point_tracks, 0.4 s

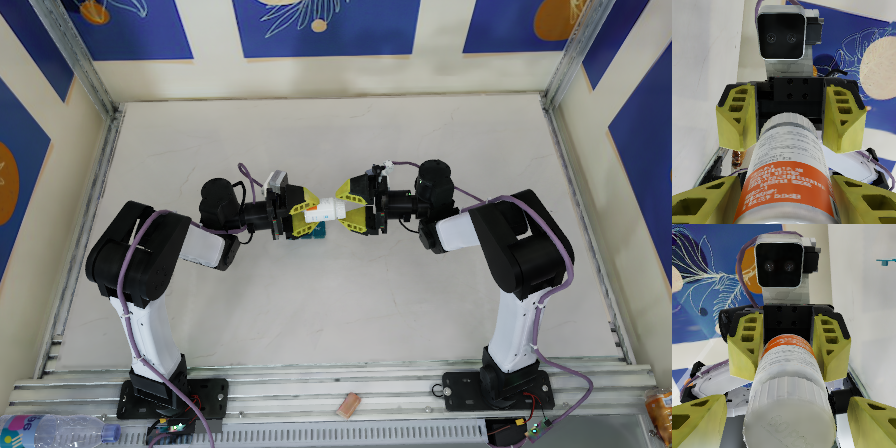R 10 -35 941, -100 2 5, 5 64 76, 60. L -40 -28 940, 99 -11 6, -3 -66 -75, 43. Camera 956, -2 -50 -86
0: (402.8, 205.2, 0.935)
1: (340.4, 192.1, 0.910)
2: (342.0, 219.7, 0.971)
10: (254.0, 216.5, 0.933)
11: (314.5, 198.7, 0.916)
12: (316.3, 220.5, 0.964)

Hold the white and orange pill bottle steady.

0: (401.9, 201.5, 0.944)
1: (340.5, 194.0, 0.909)
2: (342.1, 222.2, 0.970)
10: (254.0, 216.5, 0.933)
11: (315.1, 206.4, 0.932)
12: (315.7, 213.3, 0.948)
